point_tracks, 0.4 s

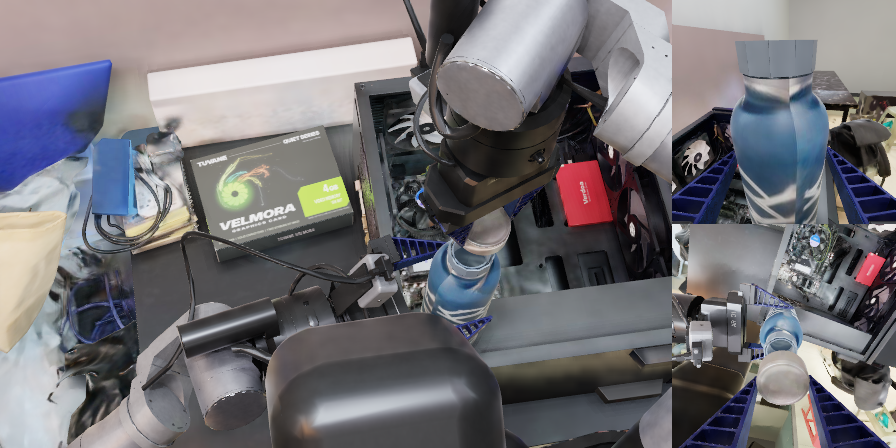R 139 1 914, 0 41 91, 87 -45 21, 51. L 142 64 1056, 94 -29 17, 34 86 -39, 87. Camera 1332, 0 -41 -91
0: (504.5, 164.8, 0.805)
1: (451.9, 241.7, 0.907)
2: (515.4, 207.9, 0.922)
10: (363.6, 317.5, 1.035)
11: (487.2, 327.9, 1.035)
12: (448.5, 240.5, 1.077)

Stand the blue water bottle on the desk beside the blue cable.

0: (504.8, 165.1, 0.805)
1: (470.7, 231.9, 0.911)
2: (497.4, 217.7, 0.918)
10: (363.3, 316.6, 1.036)
11: (481.3, 315.0, 1.041)
12: (453.4, 251.5, 1.072)
